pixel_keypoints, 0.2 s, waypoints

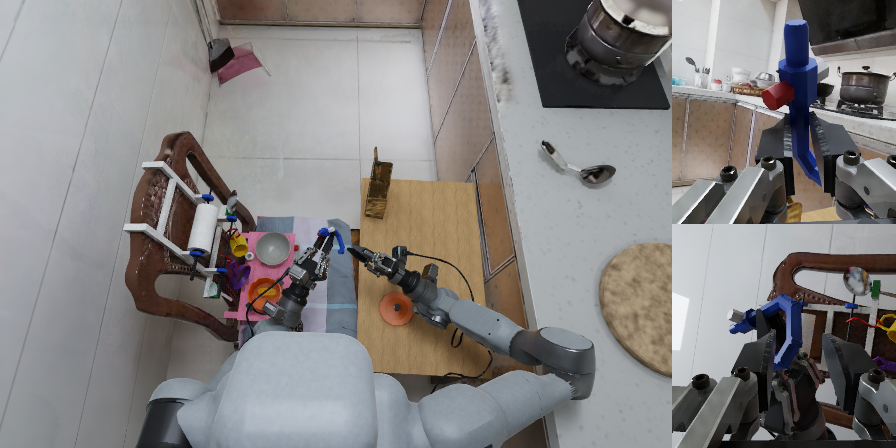R 45 65 1115, -86 -50 -14, -30 26 92, 34. L -15 24 1078, 48 -87 10, 82 41 -39, 12. Camera 1420, 1 -41 -91

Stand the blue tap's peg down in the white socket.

R550565497516528494509535500 L471576500497517502491511498
